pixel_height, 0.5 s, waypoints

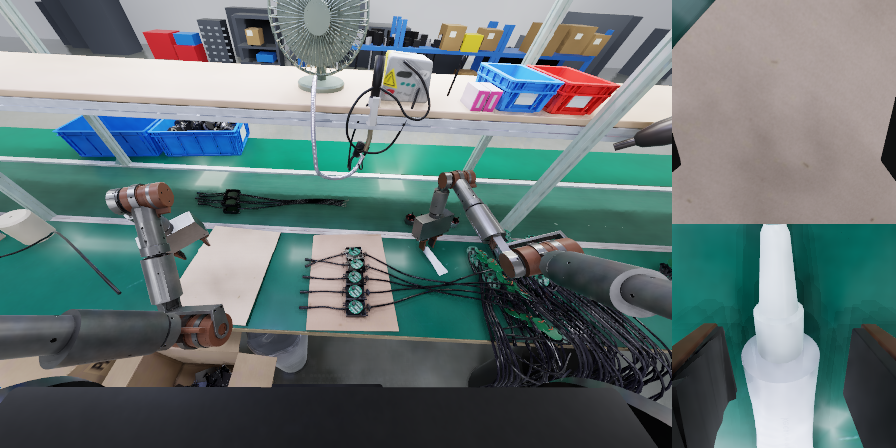R 393 688 525, 8 98 -19, 93 0 37, 38. L -448 595 420, 0 97 26, 79 -16 59, 72. Base. Head 0 49. Camera 720, 3 74 67, 100 -4 0

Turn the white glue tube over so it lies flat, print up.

R426247022499500500492 L195249125499500500500 B500500500 E500499
